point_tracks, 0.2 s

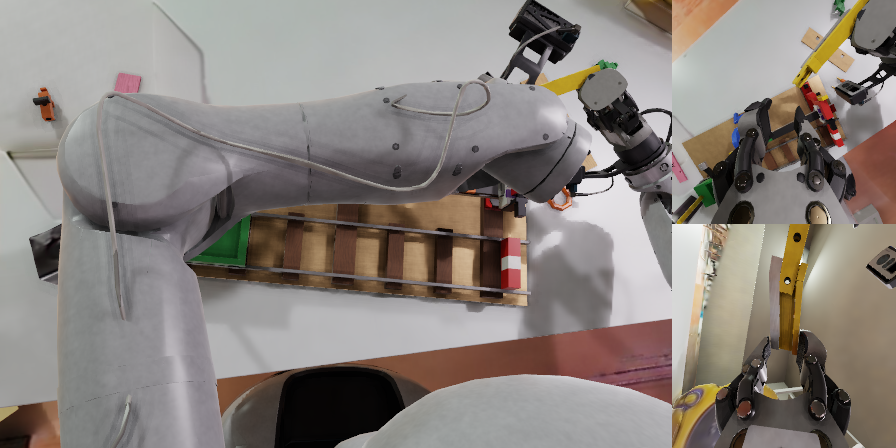R 358 -205 788, -68 -71 -18, -1 25 -97, 37. L 205 -152 715, 18 -32 93, 86 52 2, 29. Camera 868, 14 -23 -96
0: (634.7, 142.7, 0.809)
1: (578.0, 80.6, 0.815)
2: (595.0, 80.7, 0.760)
10: (503.3, 121.0, 0.603)
11: (509.4, 117.1, 0.715)
12: (477.6, 97.6, 0.715)

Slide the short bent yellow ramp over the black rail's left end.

0: (636.4, 120.1, 0.793)
1: (567.3, 73.5, 0.791)
2: (571.5, 74.4, 0.772)
10: (506.2, 116.8, 0.614)
11: (509.9, 116.6, 0.728)
12: (476.6, 100.2, 0.728)
